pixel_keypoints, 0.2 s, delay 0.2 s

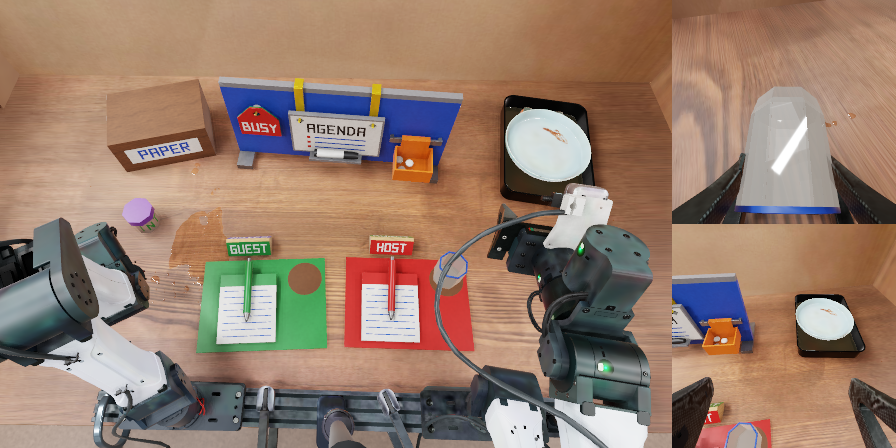R 284 -7 601, 15 -61 78, 99 16 -6, 94. L -497 90 816, -82 -1 57, 31 -85 43, 50. Camera 799, 1 -45 -89

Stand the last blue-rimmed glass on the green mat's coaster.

R723583500658483500744502500 L273576497244558486235579507
